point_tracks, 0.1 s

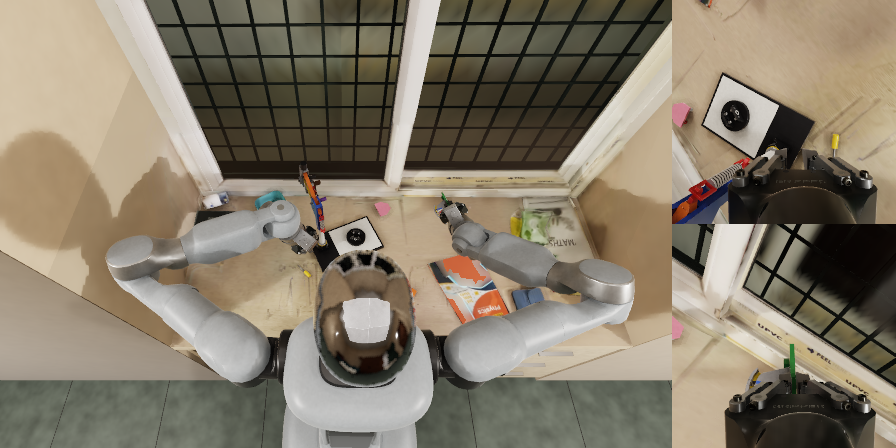R 401 -79 1364, 6 -43 90, 83 -48 -28, 6. L -72 80 1254, 26 30 92, -60 79 -9, 19. Camera 1309, -2 -50 -86
0: (454.8, 215.9, 1.256)
1: (444.0, 203.8, 1.367)
2: (450.6, 200.3, 1.360)
10: (301.9, 238.6, 1.144)
11: (310.6, 253.0, 1.252)
12: (317.8, 243.5, 1.256)

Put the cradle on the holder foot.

0: (451.5, 216.8, 1.246)
1: (440.3, 203.2, 1.355)
2: (445.3, 200.2, 1.349)
10: (302.1, 237.8, 1.123)
11: (312.4, 250.5, 1.233)
12: (319.4, 240.7, 1.235)
